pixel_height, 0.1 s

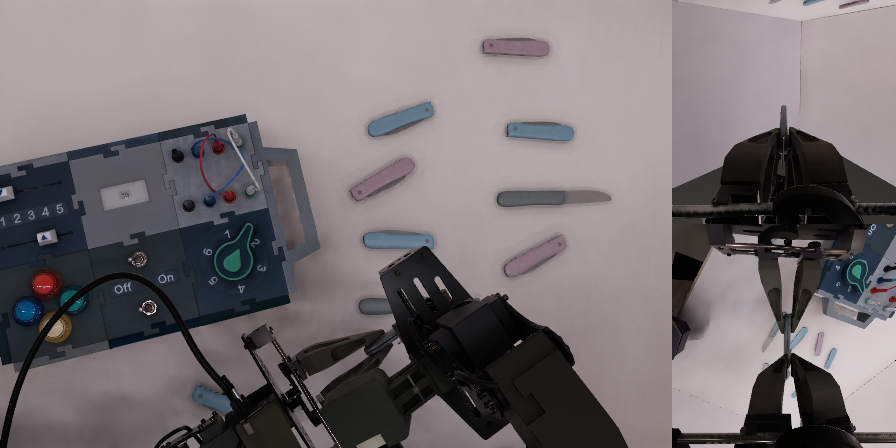R 143 607 -38, -5 100 6, -55 -8 83, 3. L 111 644 -57, 85 -2 53, -53 1 85, 8. Camera 844, 11 99 9, 99 -11 0

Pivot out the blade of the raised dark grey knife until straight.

R451307244505502500497 L376344197499500501492
